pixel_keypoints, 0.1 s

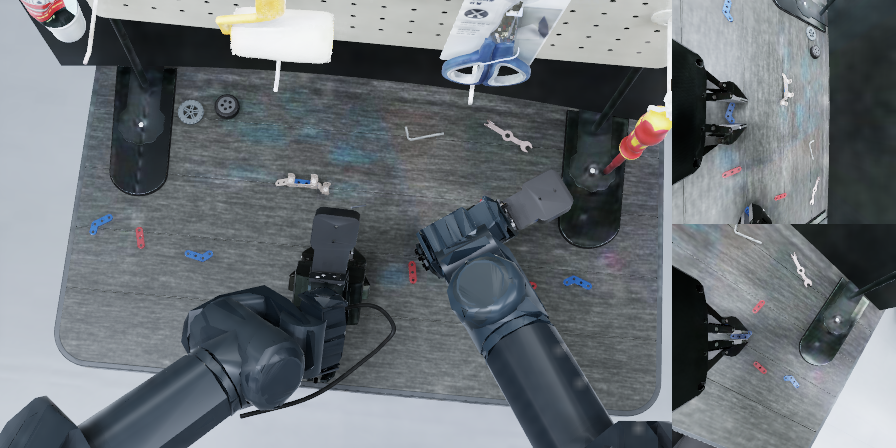R 181 39 1256, 23 12 96, 46 86 -22, 9. L -2 45 1253, 7 -35 93, 99 12 -3, 35. Camera 1245, 0 -24 -97

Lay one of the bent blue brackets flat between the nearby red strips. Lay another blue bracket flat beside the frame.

R634526489639528489649554490 L490612489517554491478547490
